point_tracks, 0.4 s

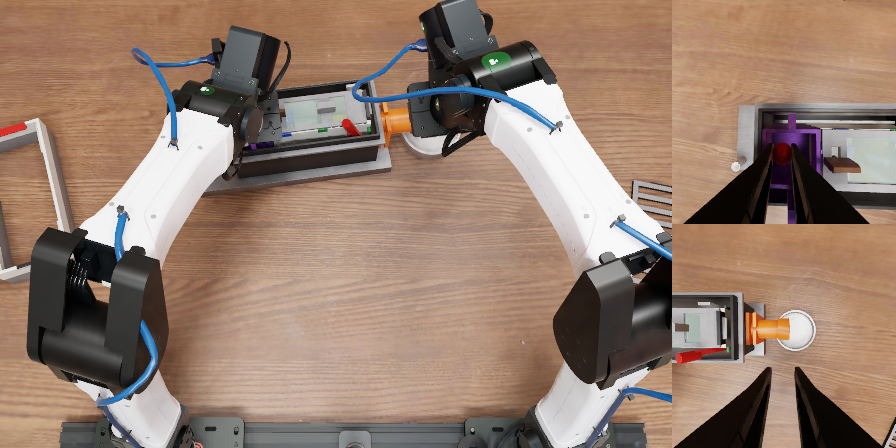R 135 -150 825, -7 -4 100, 99 -14 6, 25. L -131 -150 866, -10 -17 98, 99 -12 8, 19. Camera 895, 1 -31 -95
0: (459.3, 99.3, 0.705)
1: (419.3, 115.7, 0.824)
2: (451.6, 111.6, 0.826)
10: (239.2, 118.9, 0.748)
11: (257.8, 117.5, 0.868)
12: (230.4, 120.5, 0.865)

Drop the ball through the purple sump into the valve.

0: (459.3, 99.1, 0.705)
1: (419.0, 115.7, 0.823)
2: (451.6, 111.5, 0.826)
10: (238.5, 117.5, 0.740)
11: (252.4, 114.5, 0.857)
12: (238.2, 116.2, 0.856)
